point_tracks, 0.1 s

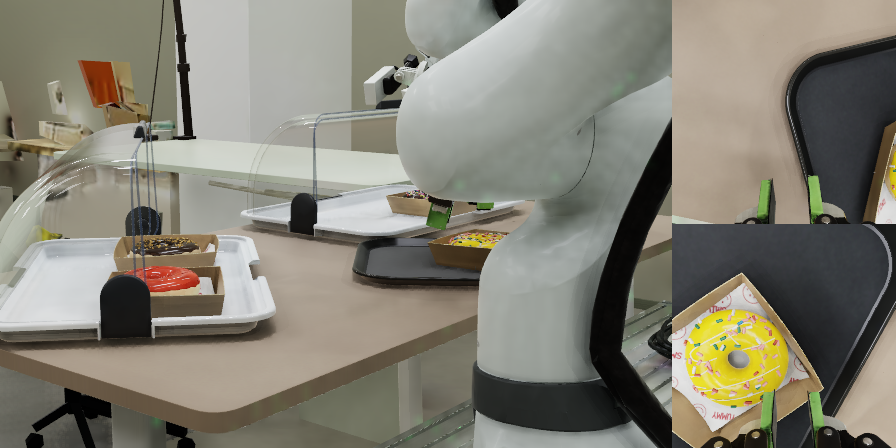R 201 -37 1442, -5 97 23, -36 -23 90, 27. L 123 -12 1222, -17 86 48, 27 -43 86, 28. Camera 299, 0 -98 -17
0: (487.5, 111.8, 1.414)
1: (488.5, 201.3, 1.421)
2: (472.3, 194.2, 1.463)
10: (463.7, 121.5, 1.164)
11: (443.6, 205.3, 1.243)
12: (436.3, 222.3, 1.202)

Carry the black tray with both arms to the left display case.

0: (463.5, 111.9, 1.449)
1: (469.5, 199.0, 1.443)
2: (457.2, 195.2, 1.489)
10: (491.5, 121.9, 1.164)
11: (468.6, 205.8, 1.242)
12: (468.5, 224.0, 1.201)
